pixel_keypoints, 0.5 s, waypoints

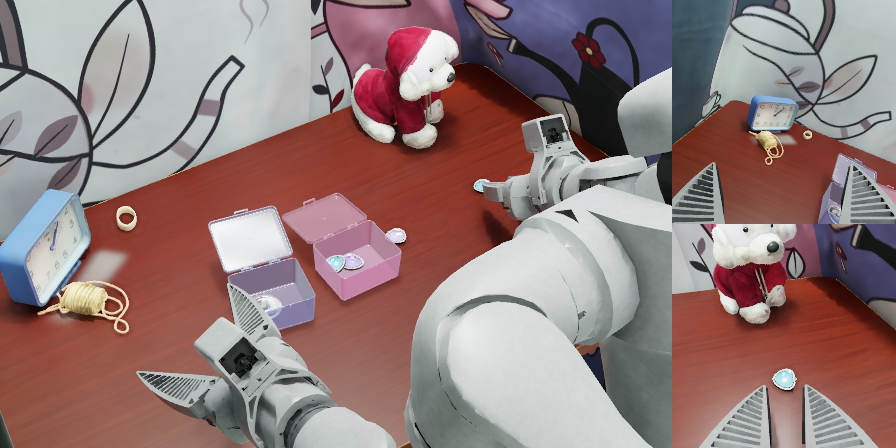R 239 -54 1472, -24 -6 97, 95 -21 23, 32. L -154 120 1084, -54 -26 80, 69 -68 25, 119. Base. Camera 1004, 0 -74 -68

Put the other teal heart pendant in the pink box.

R691437517637446515679432516 L410730500 B500500500
